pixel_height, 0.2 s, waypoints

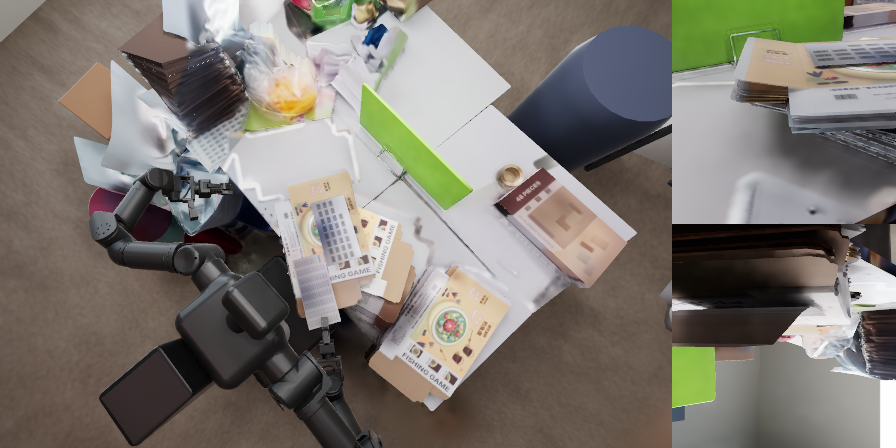R -45 1338 -128, -11 3 99, -1 -100 3, 2. L -440 1304 402, 89 43 13, -42 90 -6, 35. Camera 1484, 0 98 19, 100 0 0

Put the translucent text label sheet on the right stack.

R327323168499502500498 L230189180500500500501
